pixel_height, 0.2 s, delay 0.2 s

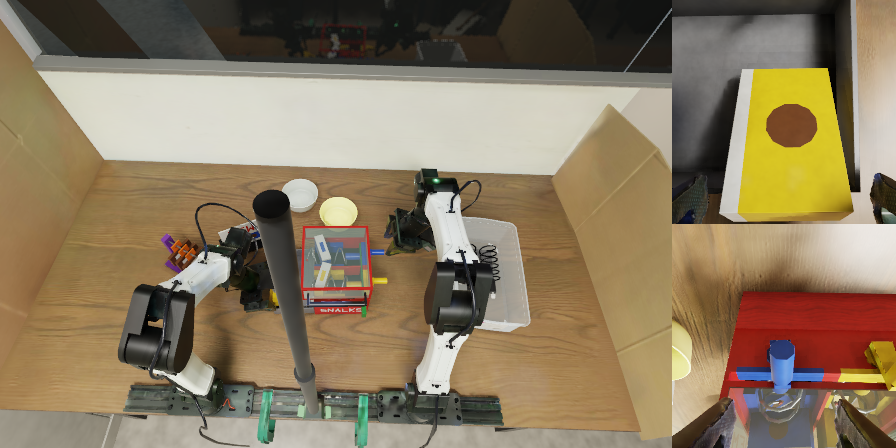R 156 845 479, -43 90 0, 2 1 -100, 49. L -154 951 379, 50 87 1, 2 0 -100, 78. Camera 1008, 2 84 54, 100 -2 0

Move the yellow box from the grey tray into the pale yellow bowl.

R389244163500500500501 L273294058500500500501
